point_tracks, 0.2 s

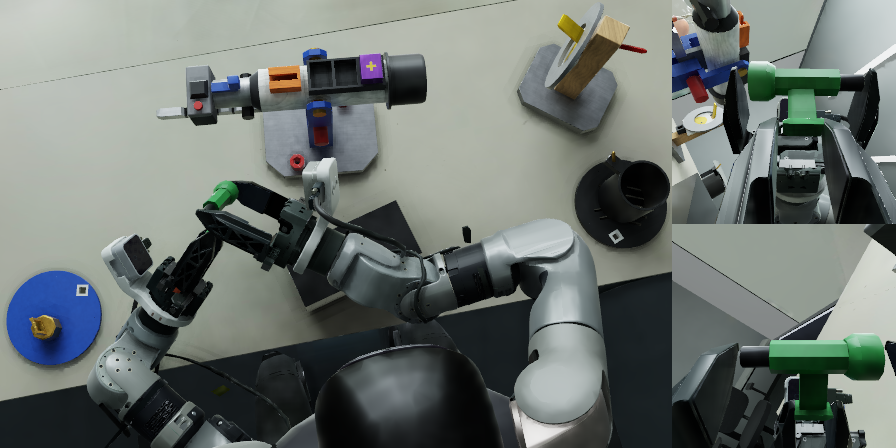R -121 -23 777, -90 -44 0, 17 -35 92, 83. L -132 9 795, 53 -75 -39, -17 36 -92, 22. Camera 933, 0 -20 -98
0: (323.2, 253.4, 0.777)
1: (202.8, 219.3, 0.730)
2: (234.2, 186.7, 0.824)
10: (161.1, 312.1, 0.842)
11: (204.7, 240.0, 0.776)
12: (217.3, 225.4, 0.814)

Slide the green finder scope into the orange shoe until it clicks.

0: (322.7, 252.9, 0.778)
1: (208.8, 212.6, 0.749)
2: (227.7, 192.7, 0.806)
10: (161.2, 312.1, 0.842)
11: (208.2, 236.0, 0.786)
12: (214.2, 229.0, 0.804)
